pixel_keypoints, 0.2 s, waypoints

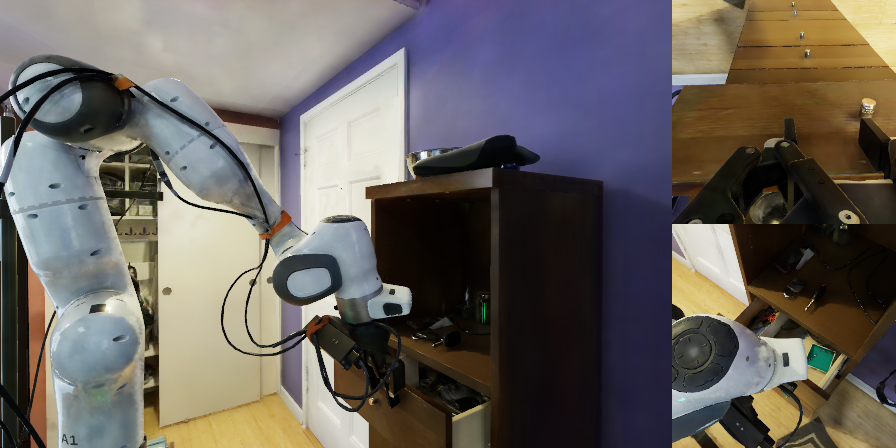R 91 317 616, 25 95 19, -50 -4 86, 50. Camera 511, 0 -100 -1

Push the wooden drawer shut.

R566665552597756549570730553
